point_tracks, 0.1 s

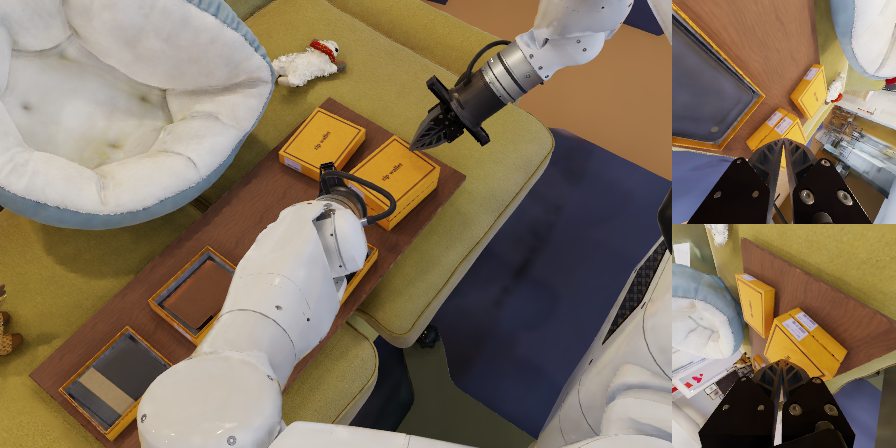R 134 -133 1117, -74 52 43, 68 59 44, 0. L 22 -36 1048, 14 -23 96, -26 -95 -19, 0. Camera 974, 0 -55 -83
0: (476.6, 100.7, 1.066)
1: (413.1, 140.2, 1.113)
2: (420.6, 147.9, 1.122)
10: (339.1, 217.8, 0.933)
11: (348.2, 194.8, 1.046)
12: (351.5, 207.1, 1.050)

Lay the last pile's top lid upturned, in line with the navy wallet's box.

0: (478.9, 96.3, 1.069)
1: (416.1, 136.4, 1.118)
2: (423.7, 144.1, 1.126)
10: (340.5, 214.9, 0.937)
11: (350.2, 192.1, 1.050)
12: (352.9, 204.5, 1.054)
